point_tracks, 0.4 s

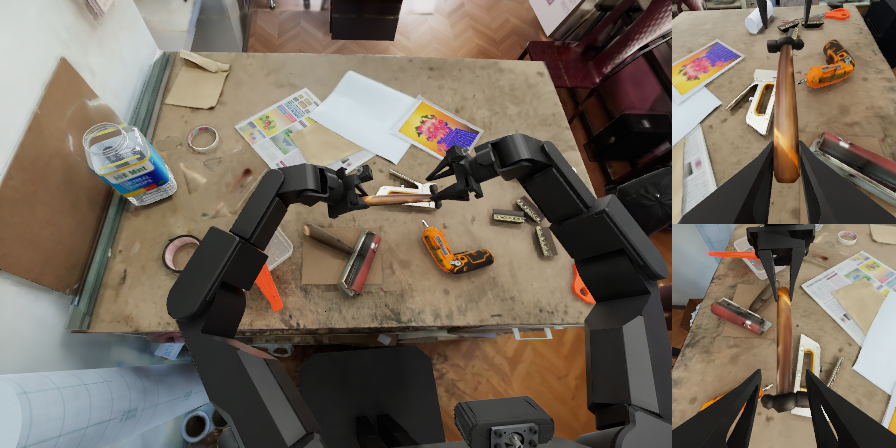R 222 -83 699, -75 31 59, -7 -92 39, 47. L 67 -55 734, 76 17 63, 10 92 -37, 25. Base. Camera 765, 4 -39 -92
0: (487.9, 165.5, 0.628)
1: (436.2, 200.7, 0.686)
2: (430.5, 175.1, 0.713)
10: (325.1, 189.0, 0.658)
11: (365.5, 209.6, 0.725)
12: (362.9, 192.7, 0.742)
base: (0.000, 0.000, 0.000)

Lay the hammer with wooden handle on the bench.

0: (487.8, 165.5, 0.628)
1: (436.2, 200.7, 0.686)
2: (430.5, 175.1, 0.713)
10: (325.8, 188.7, 0.655)
11: (365.7, 204.6, 0.726)
12: (364.6, 196.9, 0.734)
